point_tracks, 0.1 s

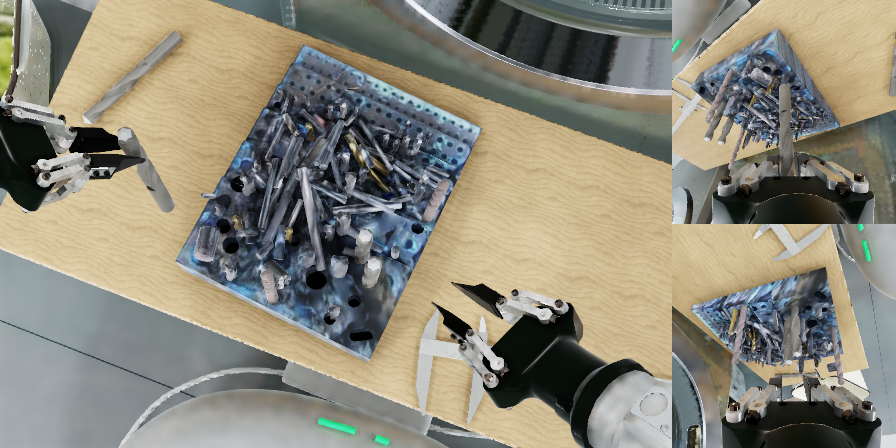R 97 64 733, -50 -34 79, -71 68 -16, 23. L -177 -61 741, 65 -7 75, -49 -79 36, 16. Camera 1221, 0 -21 -98
0: (549.8, 365.8, 0.638)
1: (468.2, 281.5, 0.737)
2: (433.3, 316.7, 0.730)
10: (-3.9, 154.1, 0.651)
11: (120.6, 137.4, 0.748)
12: (137.6, 169.2, 0.735)

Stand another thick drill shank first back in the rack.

0: (559.5, 363.4, 0.638)
1: (478.7, 278.2, 0.737)
2: (442.4, 313.7, 0.730)
10: (20.5, 166.4, 0.641)
11: (150.4, 159.8, 0.733)
12: (156.8, 181.0, 0.728)
